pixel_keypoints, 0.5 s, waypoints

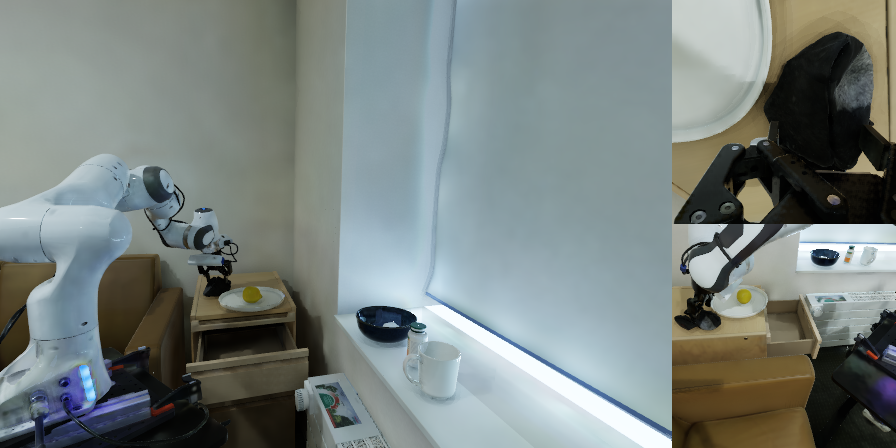R -514 248 1566, 0 88 47, -100 -4 8, 71. Camera 709, 0 -99 -13

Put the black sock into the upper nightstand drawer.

R380553510390587513378586511
